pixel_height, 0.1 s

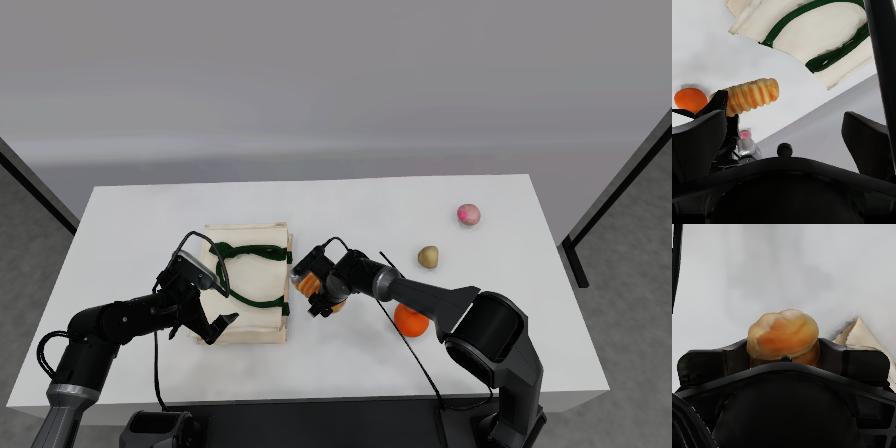R -36 849 387, -20 96 22, -68 3 -74, 58. L -243 698 318, 36 77 53, -68 -17 72, 99. Camera 994, -2 82 57, 100 2 0

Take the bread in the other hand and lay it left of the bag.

R325292152500474501493 L232282286500523504500
